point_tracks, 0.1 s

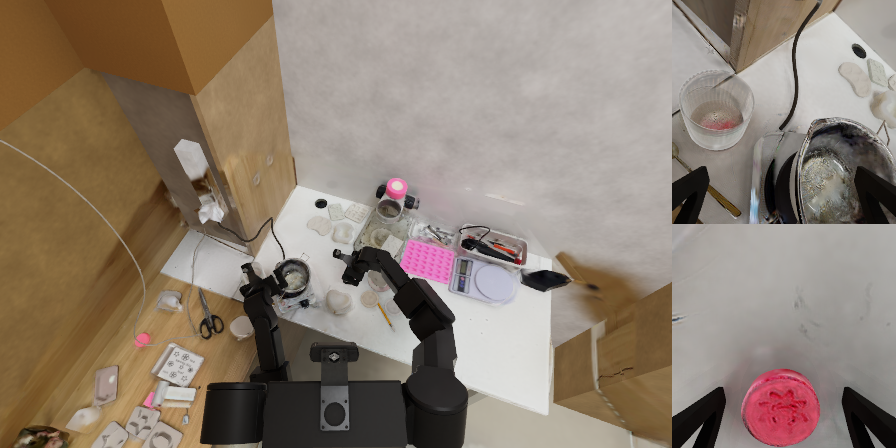R 52 189 1394, -33 42 84, 37 -76 53, 79. L -234 185 1230, -2 -30 95, 88 -45 -13, 99. Camera 1268, 1 -57 -82
0: (361.8, 262.7, 1.293)
1: (345.1, 284.1, 1.368)
2: (354.0, 262.6, 1.420)
10: (260.5, 295.7, 1.116)
11: (282.1, 270.8, 1.222)
12: (252.1, 285.9, 1.238)

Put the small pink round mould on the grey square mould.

0: (361.8, 263.0, 1.294)
1: (345.1, 284.4, 1.369)
2: (354.0, 263.0, 1.422)
10: (260.9, 296.3, 1.117)
11: (282.4, 271.3, 1.224)
12: (252.4, 286.4, 1.239)
